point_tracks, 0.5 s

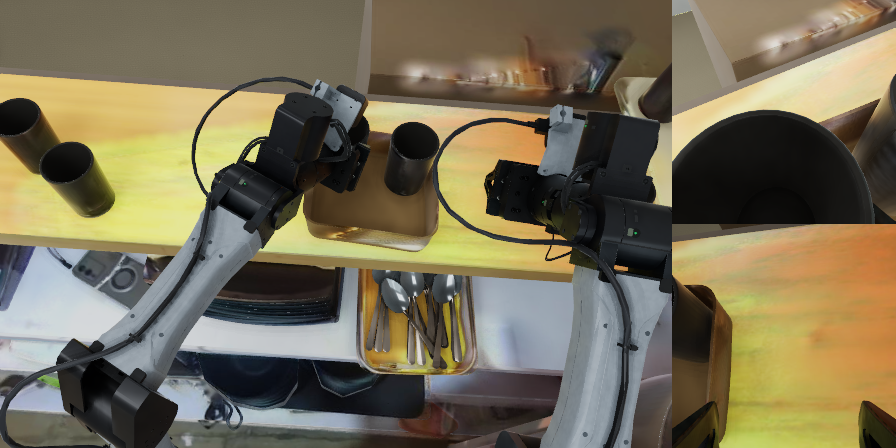R 237 -51 680, -11 -25 96, 98 14 15, 70. L 11 -124 766, 42 -40 82, 86 48 -20, 69. Camera 942, 5 -46 -89
0: (565.3, 204.9, 0.565)
1: (484.1, 180.4, 0.673)
2: (547.3, 190.5, 0.687)
10: (305.6, 165.3, 0.668)
11: (369.4, 153.8, 0.757)
12: (317.5, 127.0, 0.775)

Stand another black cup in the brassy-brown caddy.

0: (565.3, 204.9, 0.565)
1: (483.8, 180.3, 0.673)
2: (547.4, 190.5, 0.687)
10: (300.3, 168.4, 0.679)
11: (361.6, 155.1, 0.769)
12: (313.7, 130.8, 0.785)
